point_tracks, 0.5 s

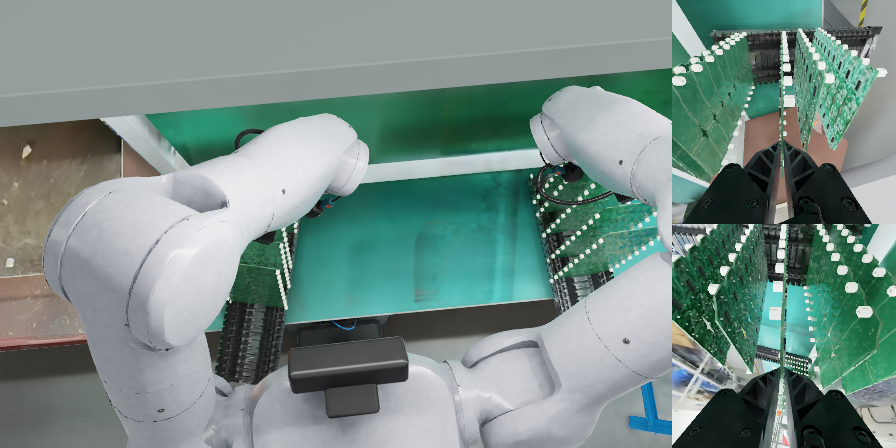R 500 -85 858, 70 18 69, -15 -91 39, 2. L -148 -14 839, -51 27 81, -13 91 -39, 2. Camera 1117, 0 -21 -98
0: (605.7, 154.8, 0.775)
1: (631.1, 180.1, 0.853)
2: (626.3, 168.9, 0.862)
10: (277.1, 191.9, 0.741)
11: (245.9, 221.4, 0.835)
12: (248.5, 209.5, 0.843)

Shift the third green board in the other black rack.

0: (607.5, 158.5, 0.772)
1: (633.0, 182.7, 0.851)
2: (628.6, 172.4, 0.859)
10: (277.5, 190.5, 0.741)
11: (246.0, 219.3, 0.835)
12: (248.4, 208.5, 0.843)
